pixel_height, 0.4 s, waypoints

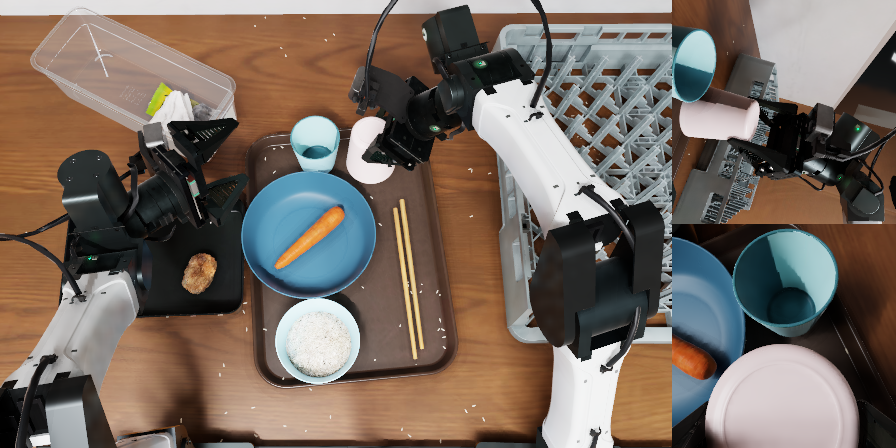R 51 755 396, -59 80 11, 30 9 95, 62. L -138 678 334, 75 18 64, -1 -96 28, 97. Camera 889, -1 94 33, 100 1 0

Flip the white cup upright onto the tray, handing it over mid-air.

R381122178488521524459 L241146211500502501501
